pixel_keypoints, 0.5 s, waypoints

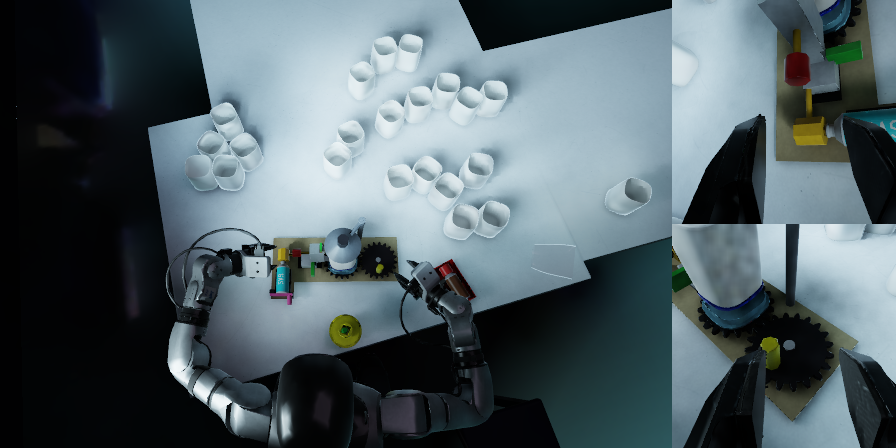R 170 114 1049, -60 -47 65, 73 -65 21, 39. L -159 82 1046, 70 -10 71, 1 99 12, 42. Camera 1150, 0 -33 -94

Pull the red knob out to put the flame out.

R604609500560579501578554502 L395561500438565500437532500
